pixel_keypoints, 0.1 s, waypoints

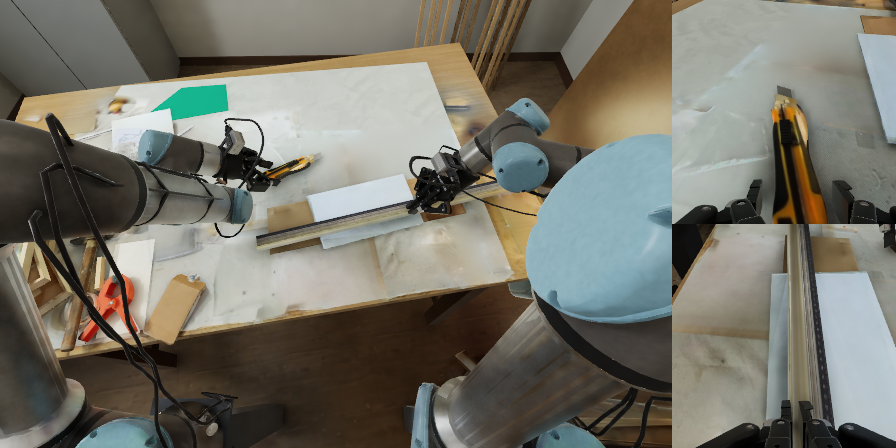R 190 -39 805, -54 51 67, -25 -86 45, 9. L -174 -138 903, 66 7 75, 39 82 -42, 60. Camera 755, -2 -46 -89

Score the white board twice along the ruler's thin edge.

R615430502579480505576469500 L398412499443444498432409502
